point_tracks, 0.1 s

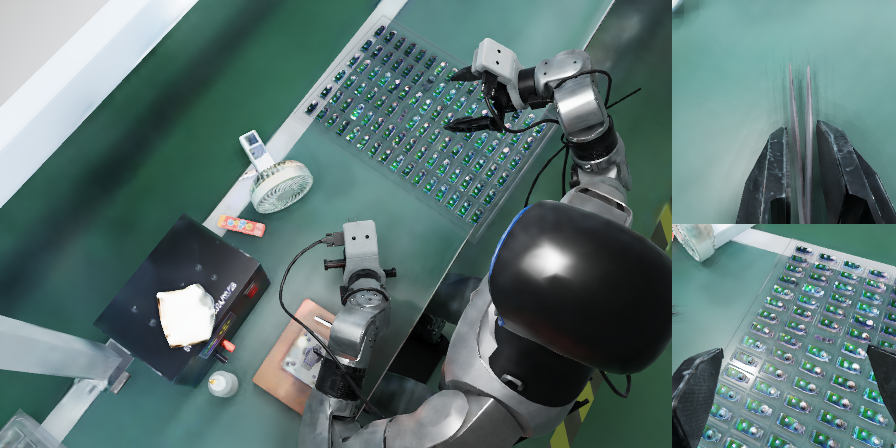R 182 -189 812, -79 5 61, 22 -91 35, 82. L 33 33 881, -8 -51 86, 99 -10 3, 13. Camera 851, 0 -34 -94
0: (532.5, 85.4, 0.738)
1: (448.9, 129.8, 0.794)
2: (458.1, 75.1, 0.830)
10: (364.5, 287.4, 0.778)
11: (365.1, 242.6, 0.881)
12: (345.7, 244.7, 0.880)

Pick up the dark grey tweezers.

0: (532.5, 85.4, 0.738)
1: (448.9, 129.8, 0.794)
2: (458.1, 75.0, 0.829)
10: (362.0, 288.0, 0.761)
11: (363.6, 242.9, 0.865)
12: (344.7, 244.3, 0.864)
